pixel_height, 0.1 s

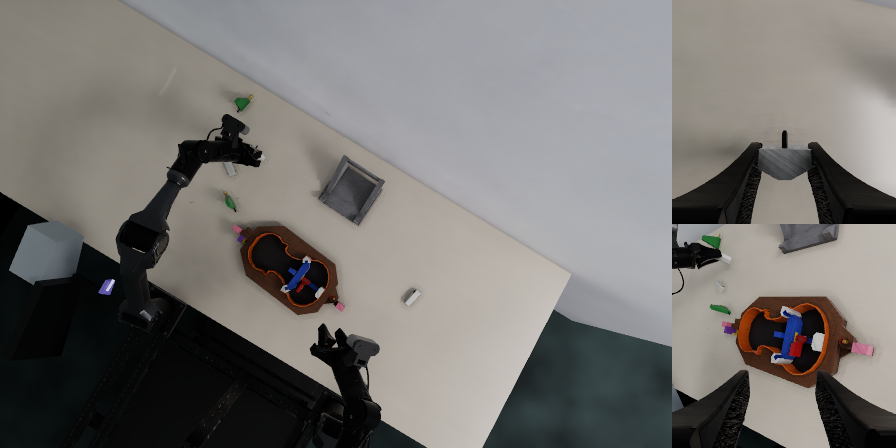R -17 1069 -179, -31 70 64, 74 60 -31, 48. L -254 1243 323, 48 85 23, 80 -31 -52, 35. Camera 1314, -1 100 8, 100 1 0

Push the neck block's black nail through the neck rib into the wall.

R329328246494506516503 L258160088486494490465
